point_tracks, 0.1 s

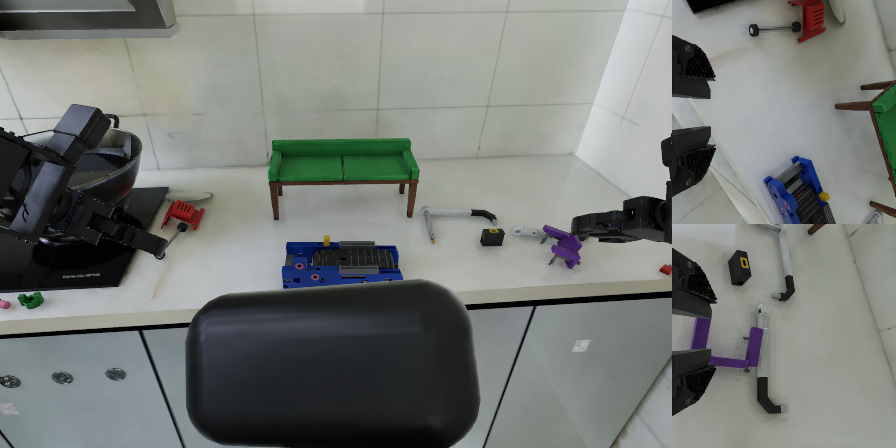R 488 15 810, -19 16 97, 96 23 15, 29. L -296 31 653, 27 32 91, 90 24 -36, 25. Camera 562, 0 -83 -55
0: (643.1, 221.7, 0.694)
1: (576.4, 229.1, 0.806)
2: (598.4, 234.8, 0.813)
10: (83.9, 218.1, 0.544)
11: (157.8, 247.5, 0.645)
12: (136.3, 240.0, 0.661)

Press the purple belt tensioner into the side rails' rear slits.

0: (642.9, 223.7, 0.703)
1: (580.0, 230.2, 0.818)
2: (603.0, 237.7, 0.822)
10: (83.9, 218.1, 0.544)
11: (157.9, 247.6, 0.645)
12: (136.1, 240.0, 0.661)
